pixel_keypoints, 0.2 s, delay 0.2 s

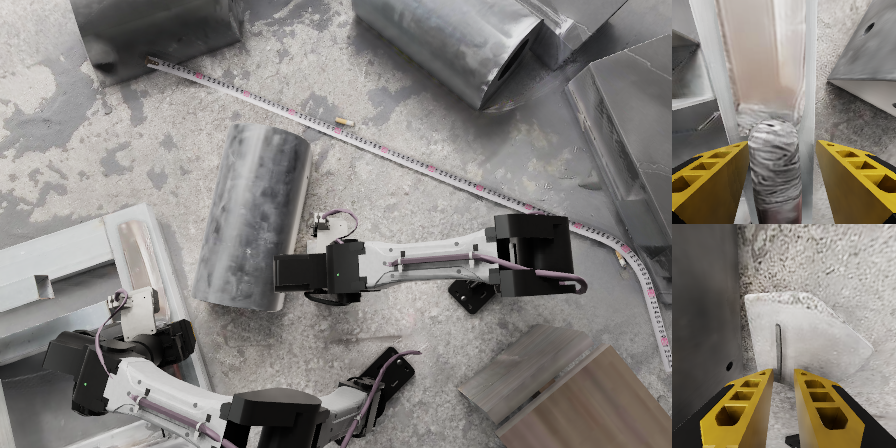R -24 95 923, -16 14 98, 99 3 16, 18. L -305 203 884, -1 -2 100, 96 -28 1, 61. Camera 981, 0 -13 -99

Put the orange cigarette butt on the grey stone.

R506541437484552445508549446 L283707403338665418287688416
